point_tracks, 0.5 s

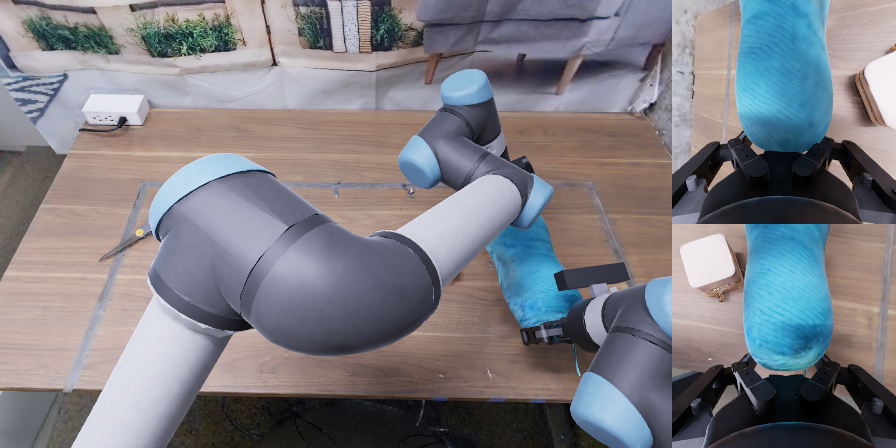R 358 180 741, -4 32 95, 99 -11 9, 85. L 328 -31 890, 44 64 64, -90 35 27, 85. Camera 795, 0 -58 -81
0: (596.0, 325.7, 0.627)
1: (522.5, 337.6, 0.736)
2: (582.9, 329.0, 0.745)
10: (488.4, 164.7, 0.814)
11: (475.8, 217.7, 0.904)
12: (528.6, 198.6, 0.876)

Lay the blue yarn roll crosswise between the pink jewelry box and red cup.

0: (601.0, 323.1, 0.613)
1: (524.4, 338.9, 0.719)
2: (582.2, 322.7, 0.735)
10: (471.7, 166.8, 0.789)
11: (461.9, 220.8, 0.880)
12: (513.2, 196.8, 0.858)
